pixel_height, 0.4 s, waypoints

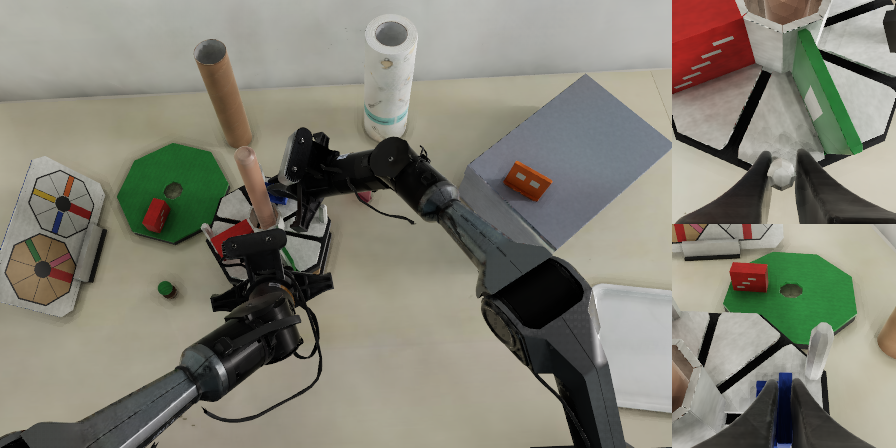R -106 738 379, -81 57 15, 19 0 98, 7. L -104 740 223, -10 86 49, 98 1 19, 13. Camera 865, -1 92 39, 100 2 0

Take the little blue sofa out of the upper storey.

R278180143500501499493 L281280123500501497487
